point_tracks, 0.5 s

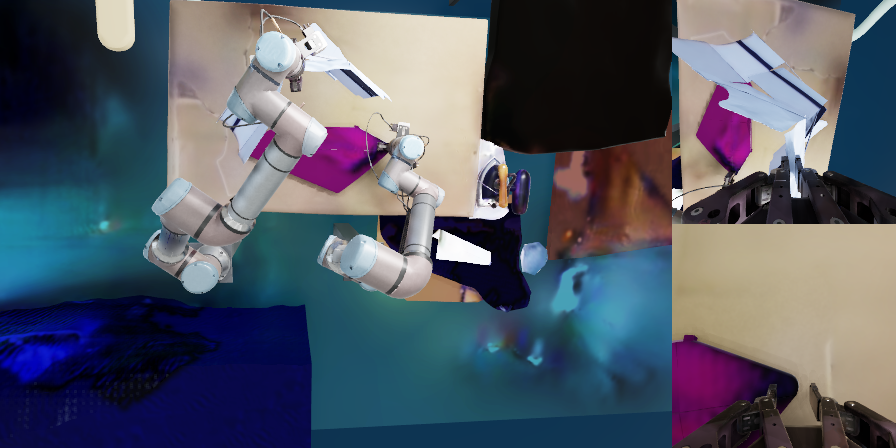R 213 -293 1677, -10 -15 98, 99 11 12, 42. L -102 -420 1164, 8 -23 97, -7 -97 -23, 9. Camera 1956, 11 15 -98
0: (398.0, 148.2, 1.559)
1: (382.7, 147.8, 1.673)
2: (398.2, 150.0, 1.681)
10: (290.5, 63.3, 1.048)
11: (298.0, 63.3, 1.161)
12: (299.0, 74.6, 1.168)

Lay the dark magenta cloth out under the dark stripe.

0: (399.8, 148.2, 1.536)
1: (384.1, 147.8, 1.650)
2: (399.8, 150.0, 1.658)
10: (290.4, 63.2, 1.048)
11: (298.1, 65.0, 1.162)
12: (298.8, 72.8, 1.167)
